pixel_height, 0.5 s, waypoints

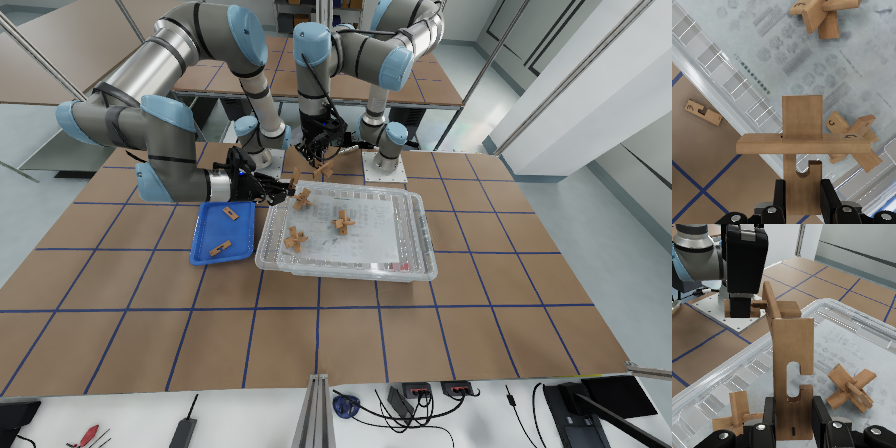R -118 462 383, 73 53 43, 58 -14 -80, 28. L -42 453 506, -1 100 0, -69 -1 -73, 28. Camera 819, 5 87 50, 100 -6 0

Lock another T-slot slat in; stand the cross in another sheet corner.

R309185350506502495472 L315161364500500500472
